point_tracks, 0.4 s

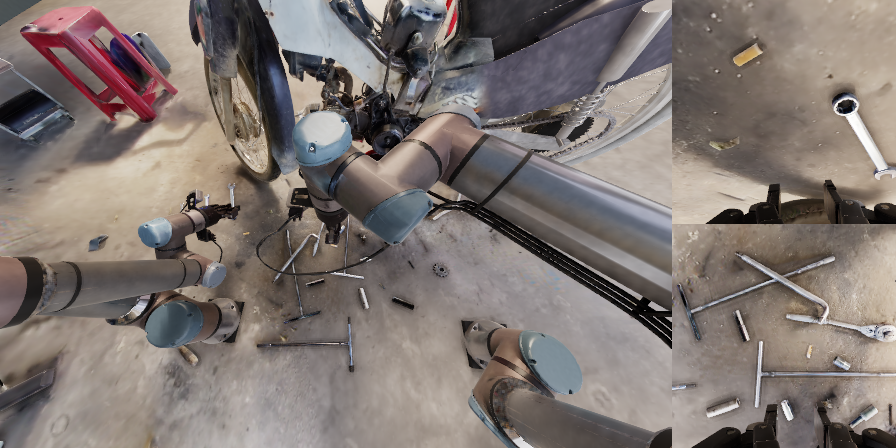R 1 16 518, 7 41 91, 9 -91 41, 32. L -440 -72 805, 23 -33 91, -96 -21 16, 38. Camera 782, -6 -41 -91
0: (332.6, 208.6, 0.409)
1: (335.3, 238.8, 0.507)
2: (337.1, 221.3, 0.528)
10: (209.6, 215.3, 0.696)
11: (227.3, 205.8, 0.810)
12: (239.2, 208.5, 0.801)

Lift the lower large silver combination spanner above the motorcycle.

0: (332.7, 208.6, 0.409)
1: (335.3, 238.8, 0.507)
2: (337.1, 221.3, 0.529)
10: (205.0, 216.2, 0.640)
11: (233.4, 206.4, 0.750)
12: (243.2, 215.6, 0.730)
